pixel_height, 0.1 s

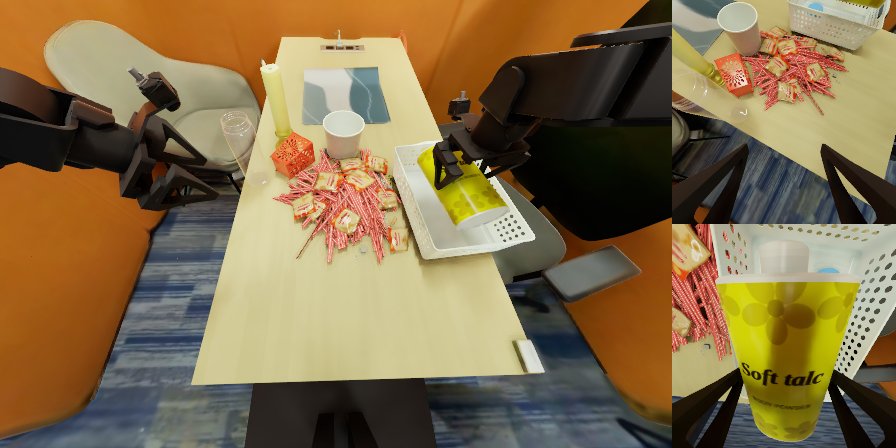R 244 305 281, 1 100 -1, 97 -1 24, 89. L -207 257 238, 54 79 30, 49 -1 -87, 81. Base. Camera 443, 1 86 51, 100 -1 0

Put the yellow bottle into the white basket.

R467181139500505500489 L204176187500500500501
